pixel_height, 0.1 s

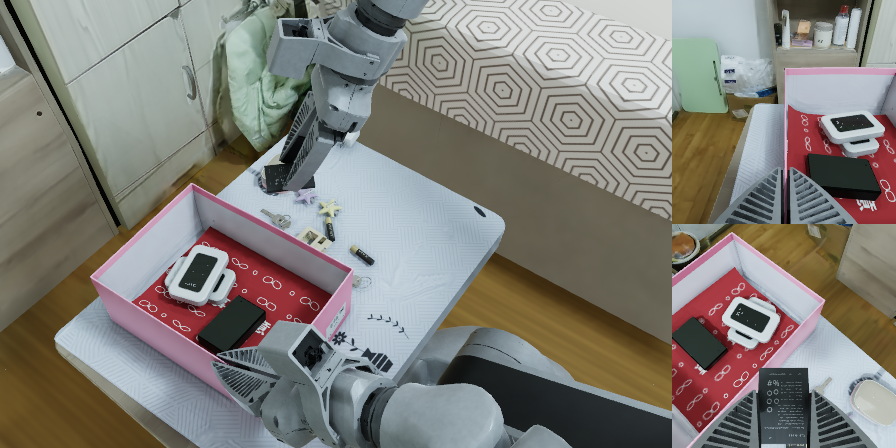R -56 608 586, -42 90 -6, -15 0 99, 43. L -128 686 338, -72 52 46, 54 0 84, 4. Camera 787, 0 78 63, 100 0 0

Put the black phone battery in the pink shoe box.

R278187177501486500457 L225366101500500500496
